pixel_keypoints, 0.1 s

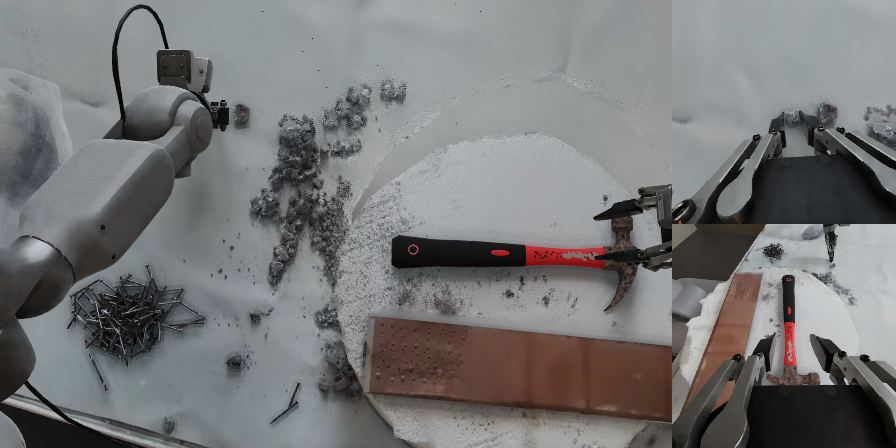R 320 16 1122, -70 17 69, 4 -96 28, 49. L -190 -164 1375, 2 -15 99, 100 3 -1, 20. Camera 1288, 0 -28 -96

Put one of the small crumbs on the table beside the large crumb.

R857493500766565499764476500 L357338499377333499363333499
